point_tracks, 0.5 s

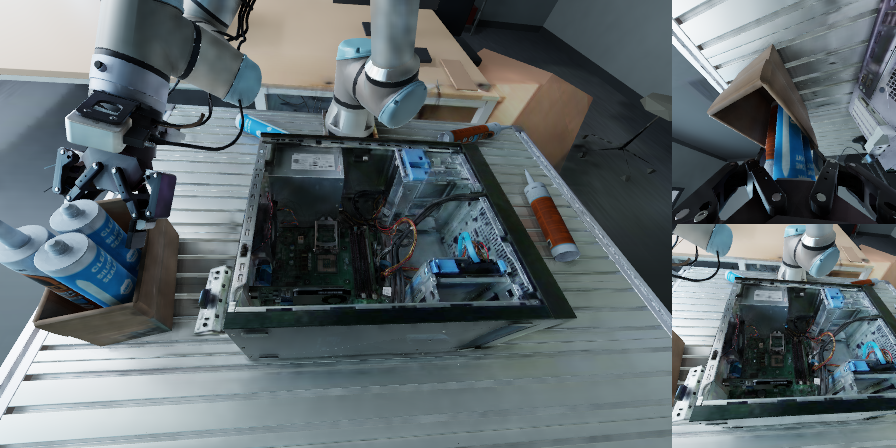R -300 18 349, -24 97 9, 97 25 -6, 77. Camera 486, 10 -60 -80
0: (121.8, 146.2, 0.338)
1: (72.7, 228.3, 0.352)
2: (140.4, 246.7, 0.346)

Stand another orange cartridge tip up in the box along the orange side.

0: (121.5, 115.6, 0.327)
1: (71.1, 201.5, 0.341)
2: (141.1, 219.9, 0.336)
